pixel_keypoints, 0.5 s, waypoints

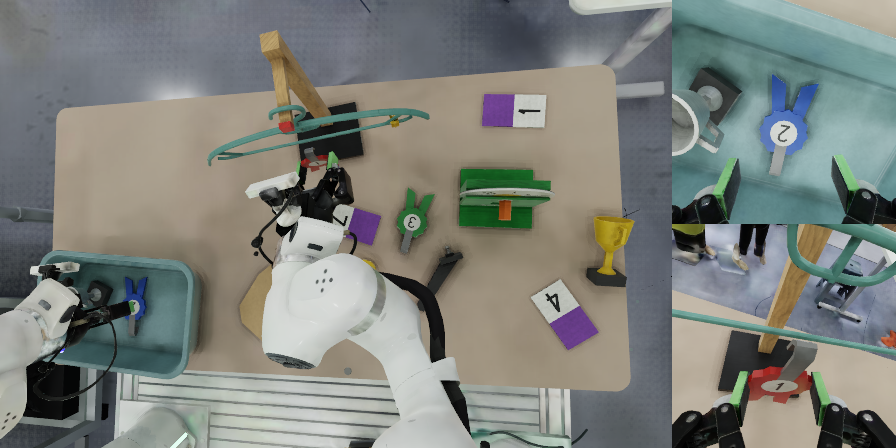R -33 -105 748, 7 -84 53, 89 -19 -42, 58. L -452 178 874, 16 0 99, 95 -26 -15, 80. Camera 860, -19 -6 -98

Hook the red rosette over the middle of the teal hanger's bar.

R474490499472409488491401510 L240651519304622518264638516
